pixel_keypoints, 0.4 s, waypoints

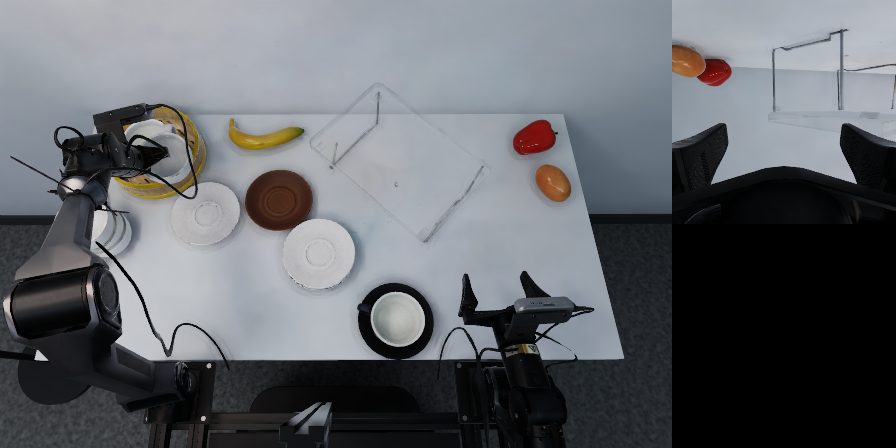R 291 103 753, -2 -76 64, -100 5 2, 100. L -395 -122 837, -15 -8 99, -95 27 -13, 7. Camera 881, 0 -37 -93

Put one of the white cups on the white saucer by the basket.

R678677500693581500625586500 L307445520322452520333450518
